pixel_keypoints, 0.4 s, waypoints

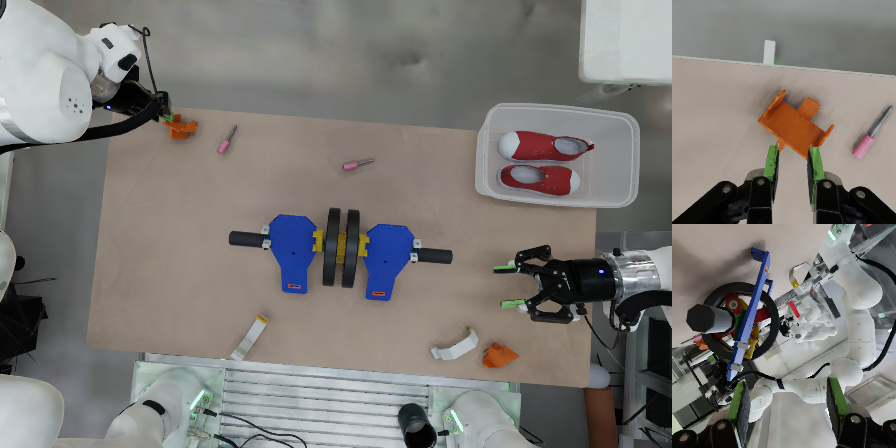R 308 117 629, -95 14 28, -2 86 -51, 61. L -380 -236 734, 14 5 99, 99 -1 -14, 23. Camera 819, 0 -5 -100

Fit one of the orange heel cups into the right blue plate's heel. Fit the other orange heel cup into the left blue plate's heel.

R741597527665598535682655564 L276344535336354515318353526
